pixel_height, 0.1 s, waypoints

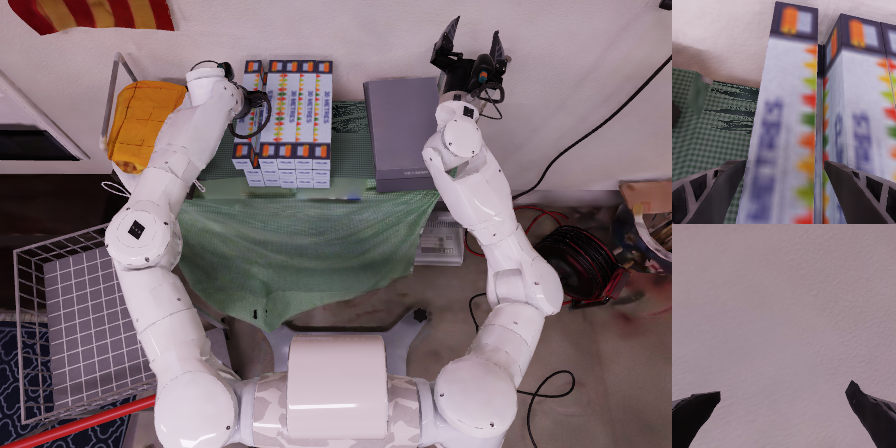R 272 644 671, 25 -16 95, 94 29 -20, 88. L -222 885 685, 9 82 57, 98 -17 8, 57. Camera 1024, 0 93 38, 100 0 0

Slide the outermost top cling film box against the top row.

L248103136499488485499
